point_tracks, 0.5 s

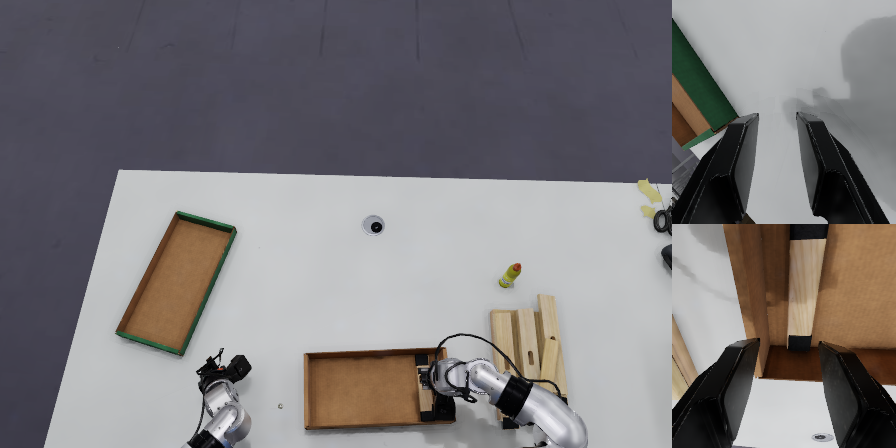R 199 311 1013, 4 33 94, -100 2 4, 37. L -262 314 1080, -32 -2 95, 49 85 19, 24. Camera 1137, -2 -45 -89
0: (445.6, 377.3, 0.900)
1: (450.1, 379.9, 1.012)
2: (421.2, 380.0, 1.014)
10: (218.5, 390.3, 0.966)
11: (218.3, 379.7, 1.084)
12: (207.2, 363.1, 1.076)

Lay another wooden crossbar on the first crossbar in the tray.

0: (518.5, 371.4, 0.910)
1: (520.5, 369.6, 1.023)
2: (486.0, 364.3, 1.031)
10: (204.8, 378.7, 0.945)
11: (217.1, 367.0, 1.066)
12: (200.3, 354.6, 1.059)
